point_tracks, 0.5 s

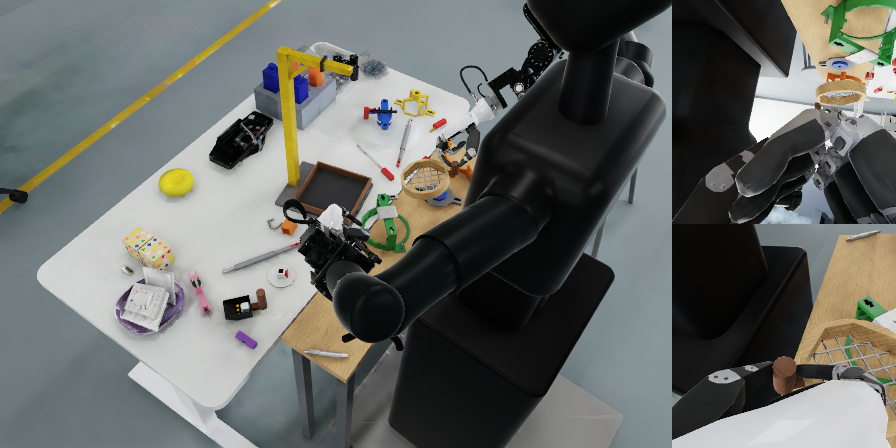R 289 -142 1365, -12 98 -15, -95 -7 31, 17, tips -15 125 191, -16 170 200, -26 128 150, -48 134 143, -69 139 137. L 58 7 1159, 81 -9 58, -53 -53 66, 21, tips 57 134 191, 60 178 201, 60 135 146, 80 139 136, 101 145 128. Camera 1143, 0 -62 -78
0: (459.6, 118.4, 1.383)
1: (462.8, 165.8, 1.359)
2: (447.5, 165.2, 1.370)
3: (-0.015, 0.125, 0.191)
4: (-0.016, 0.170, 0.200)
5: (-0.026, 0.128, 0.150)
6: (-0.048, 0.134, 0.143)
7: (-0.069, 0.139, 0.137)
10: (315.5, 233.1, 1.090)
11: (358.6, 222.2, 1.172)
12: (369.7, 232.9, 1.145)
13: (0.057, 0.134, 0.191)
14: (0.060, 0.178, 0.201)
15: (0.060, 0.135, 0.146)
16: (0.080, 0.139, 0.136)
17: (0.101, 0.145, 0.128)

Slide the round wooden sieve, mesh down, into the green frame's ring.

0: (461.1, 128.9, 1.394)
1: (461.1, 176.0, 1.374)
2: (452.8, 175.5, 1.378)
10: (315.6, 233.0, 1.090)
11: (358.2, 221.6, 1.174)
12: (370.5, 233.5, 1.144)
13: (0.057, 0.135, 0.191)
